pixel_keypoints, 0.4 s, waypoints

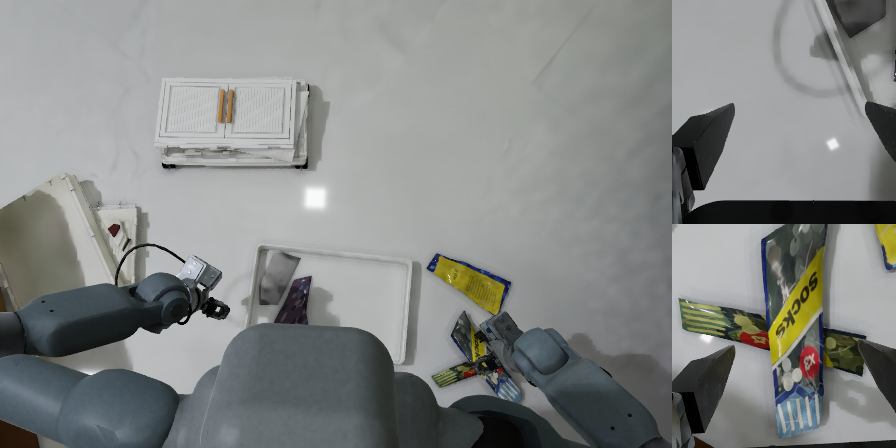R 354 300 1383, -7 21 98, 81 -56 18, 82. L -287 175 1378, 10 13 99, 86 49 -15, 83. Camera 1518, 0 -30 -95

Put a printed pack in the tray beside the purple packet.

R669698504636717504667680503 L360613500397632500358596500
